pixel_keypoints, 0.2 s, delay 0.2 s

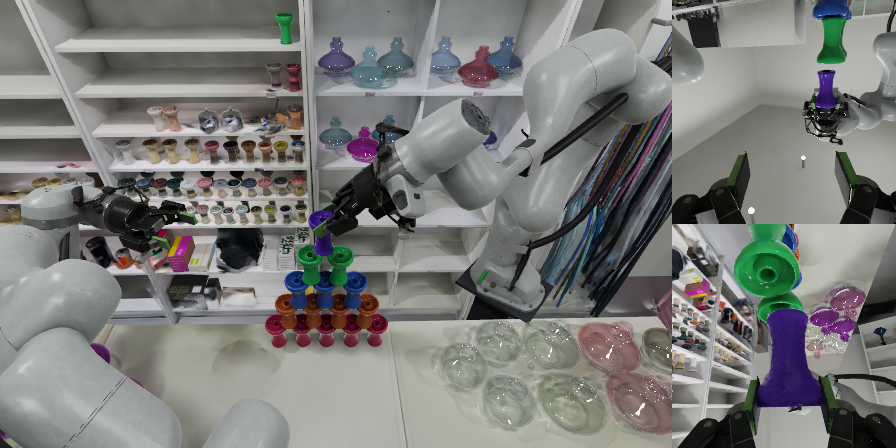R -26 -3 757, -70 48 53, -16 62 -77, 55. L -330 18 806, 93 23 -29, 37 -60 71, 79. Camera 1136, 0 -76 -65

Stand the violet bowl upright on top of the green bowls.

R533449507489484488486500529 L304494500363491503330536497
